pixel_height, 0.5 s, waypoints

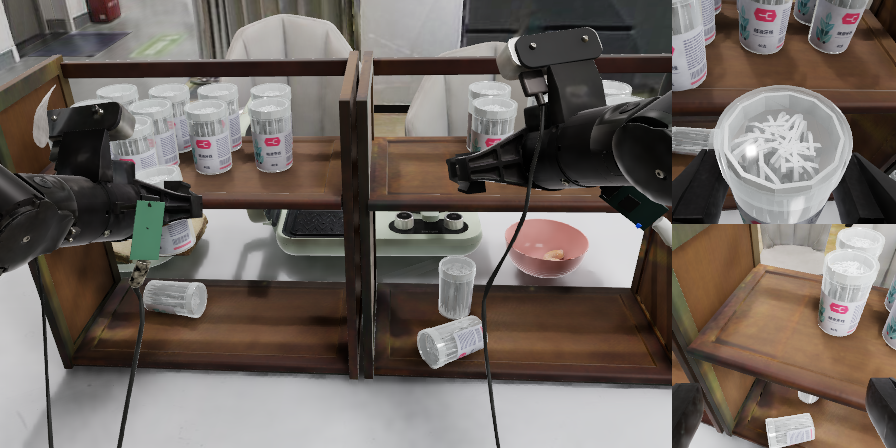R 154 249 542, -25 44 86, 96 -1 28, 83. L -188 299 559, 25 46 85, 97 -11 -22, 49. Camera 604, -2 50 86, 100 3 0

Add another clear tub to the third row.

R508158356500500500501 L195138338507469511490
